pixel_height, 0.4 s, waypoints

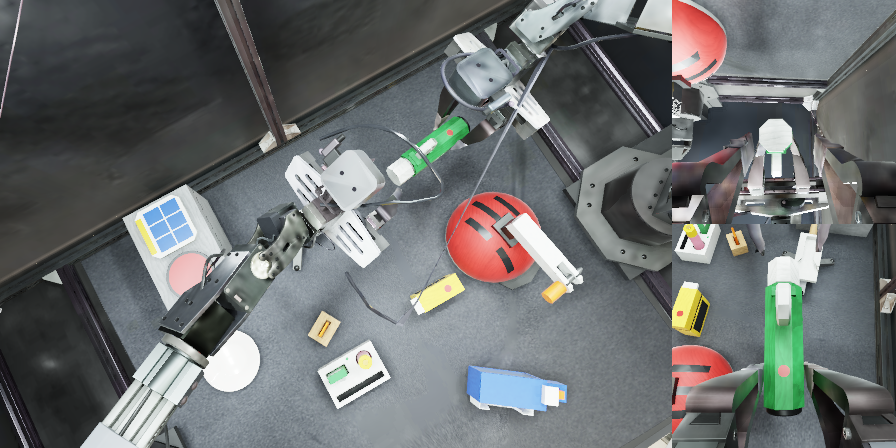R 153 568 222, -48 79 -37, -61 0 79, 31. L 56 550 155, 65 54 54, -63 -1 77, 46. Camera 753, 0 99 17, 100 0 0

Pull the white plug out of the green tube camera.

R448135185500500500469 L391176197501501499499
